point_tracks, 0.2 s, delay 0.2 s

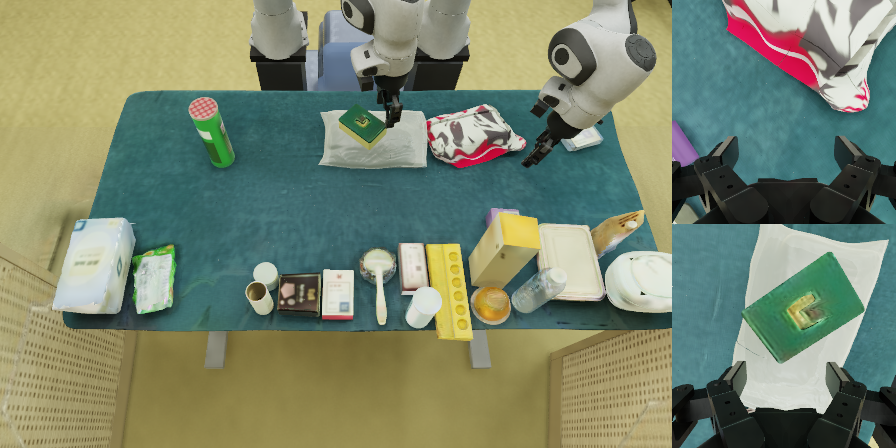R 121 -275 1052, 0 45 89, -21 -87 44, 70. L 483 -176 1053, -16 39 91, 59 -70 40, 85. Camera 957, 0 -45 -89
0: (390.9, 74.6, 0.945)
1: (390.3, 126.0, 1.033)
2: (380.8, 98.0, 1.072)
10: (565.2, 122.4, 0.944)
11: (542.0, 138.7, 1.074)
12: (524.8, 165.9, 1.031)

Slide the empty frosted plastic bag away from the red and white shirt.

0: (409.3, 81.1, 0.973)
1: (402.8, 131.0, 1.060)
2: (401.2, 103.0, 1.101)
10: (556.6, 138.6, 0.926)
11: (541.3, 156.7, 1.052)
12: (513.5, 177.9, 1.018)
